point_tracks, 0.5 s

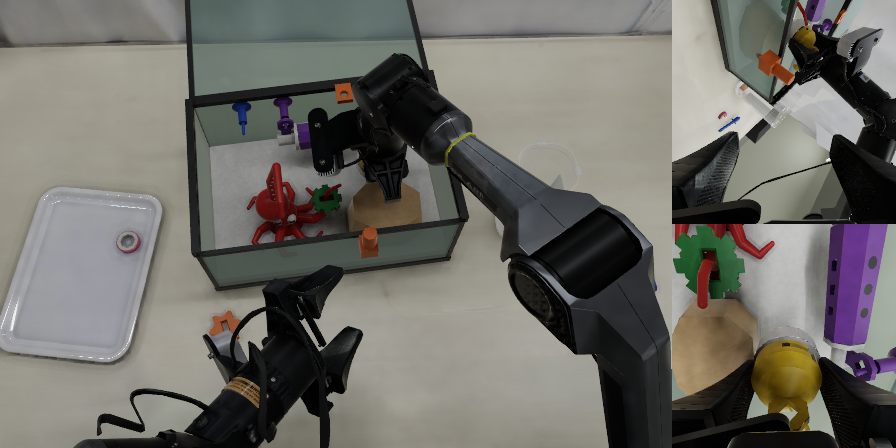R 58 -95 842, 2 19 98, -14 -97 19, 51. L 2 89 647, 57 -53 63, -24 -84 -49, 77. Camera 852, -1 -40 -92
0: (383.3, 124.1, 0.724)
1: (382.3, 179.9, 0.835)
2: (374.2, 130.5, 0.849)
10: (265.7, 387.8, 0.571)
11: (326.7, 271.1, 0.623)
12: (349.0, 342.6, 0.670)

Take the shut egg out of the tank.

0: (407.2, 128.1, 0.657)
1: (381.8, 172.2, 0.770)
2: (382.5, 148.6, 0.776)
10: (295.8, 391.0, 0.577)
11: (333.3, 266.9, 0.630)
12: (372.2, 333.3, 0.674)
